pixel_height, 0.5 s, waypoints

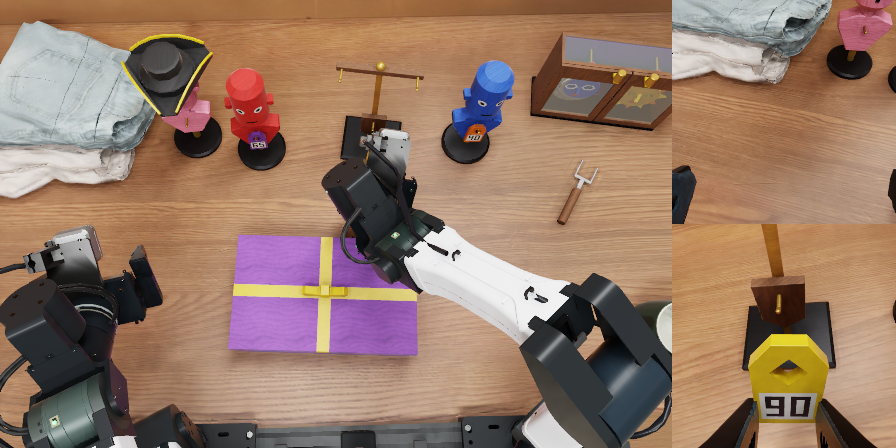R 59 777 359, 3 61 79, 99 11 -12, 27. L -294 698 192, -18 58 80, 97 -1 22, 91. Camera 899, 0 94 33, 100 0 0

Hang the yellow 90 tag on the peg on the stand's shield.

R369166076511502487494 L105262201501501500500
